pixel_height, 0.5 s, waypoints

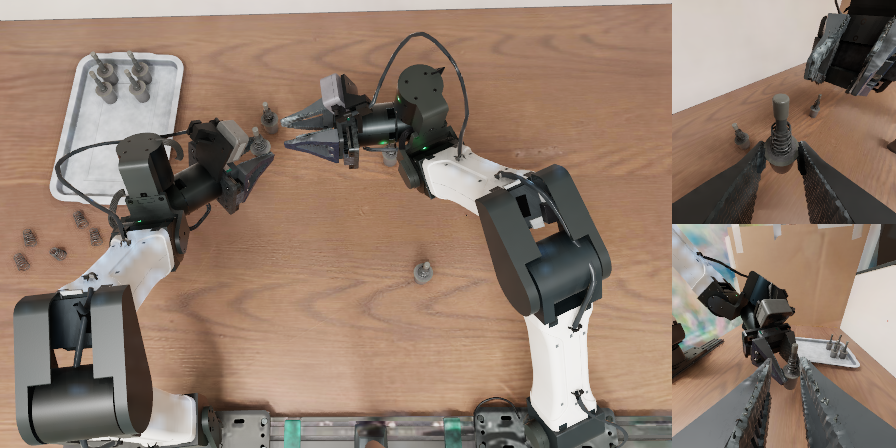R -84 696 375, -99 -1 -11, -11 -3 99, 31. L -141 753 376, 70 33 63, 68 -2 -74, 26. Camera 895, -3 94 33, 100 3 0

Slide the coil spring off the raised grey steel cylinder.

R287134187497502499499 L259149153504505499490
